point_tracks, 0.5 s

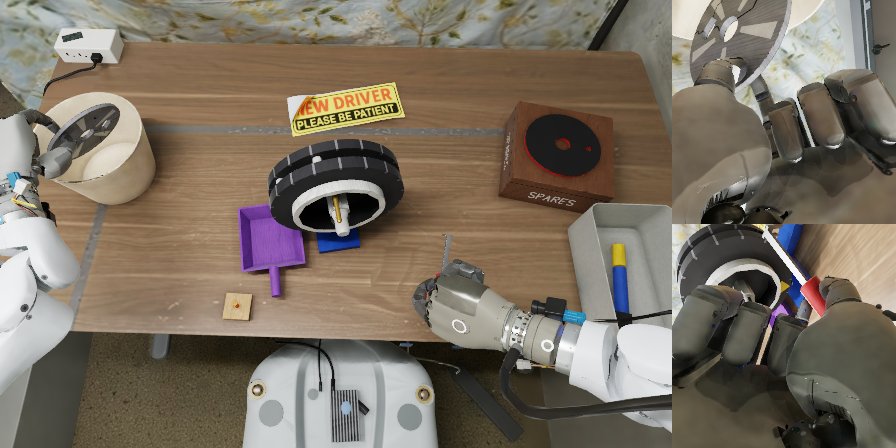R 167 96 675, 6 -40 92, 99 17 1, 17, tips -33 -159 232, -31 -185 232, -9 -152 134, 12 -153 130, 32 -156 123. L -468 -156 736, -6 -28 96, -72 -66 -24, 5, tips -47 160 223, -48 174 224, -23 155 128, -2 156 126, 18 165 120. Camera 823, 0 -41 -91
0: (457.1, 333.2, 0.566)
1: (430.6, 283.1, 0.675)
2: (453.7, 287.0, 0.676)
3: (-0.033, -0.159, 0.232)
4: (-0.031, -0.185, 0.232)
5: (-0.009, -0.152, 0.134)
6: (0.012, -0.153, 0.130)
7: (0.032, -0.156, 0.123)
10: (17.2, 139.0, 0.621)
11: (56.2, 127.4, 0.733)
12: (69.0, 137.8, 0.739)
13: (-0.047, 0.160, 0.223)
14: (-0.048, 0.174, 0.224)
15: (-0.023, 0.155, 0.128)
16: (-0.002, 0.156, 0.126)
17: (0.018, 0.165, 0.120)

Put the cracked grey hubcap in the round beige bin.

0: (457.1, 333.2, 0.566)
1: (435.8, 284.0, 0.675)
2: (448.3, 286.1, 0.676)
10: (26.4, 147.0, 0.640)
11: (64.0, 134.9, 0.753)
12: (73.9, 142.9, 0.757)
